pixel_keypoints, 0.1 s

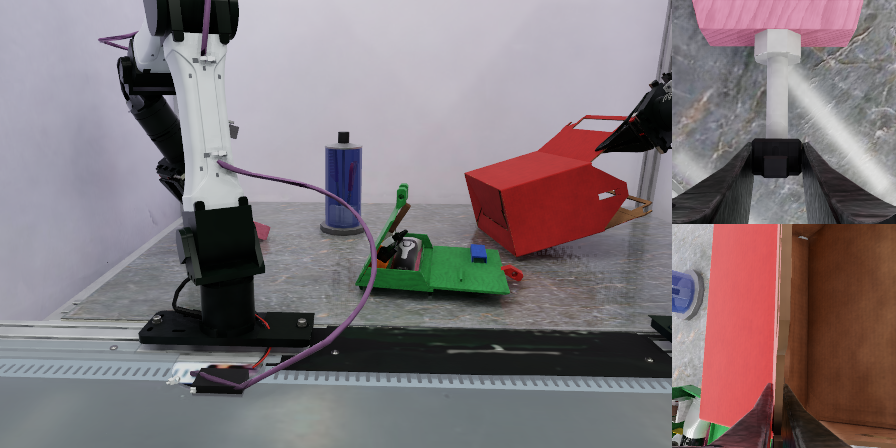R 462 -135 867, -40 15 91, 68 71 18, 2. L -255 -37 921, 36 69 63, 73 20 -65, 22. Camera 300, 0 -96 -26

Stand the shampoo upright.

R836314476768352485774362483 L324366506361455496357453483
